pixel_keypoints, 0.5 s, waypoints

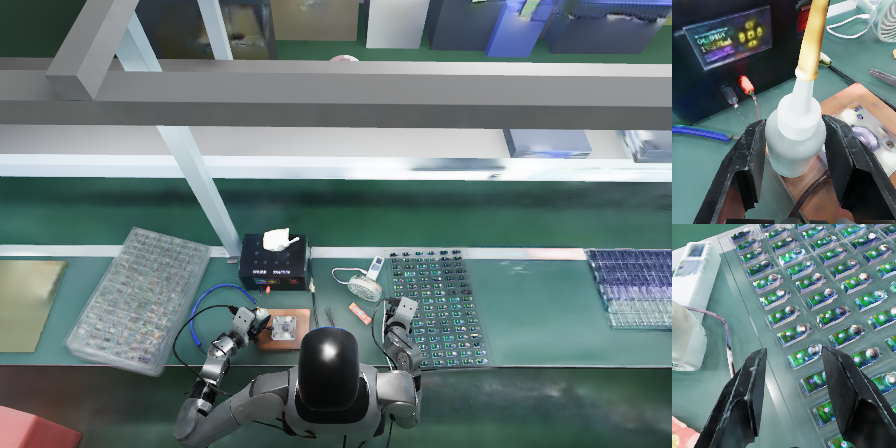R 197 259 1166, 22 -35 91, 92 37 -9, 36. L -216 266 1121, 51 -43 74, 83 48 -30, 35. Camera 1186, 1 -50 -87

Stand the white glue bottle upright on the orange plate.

R555677489535635482555636494 L398685499433651500421638497
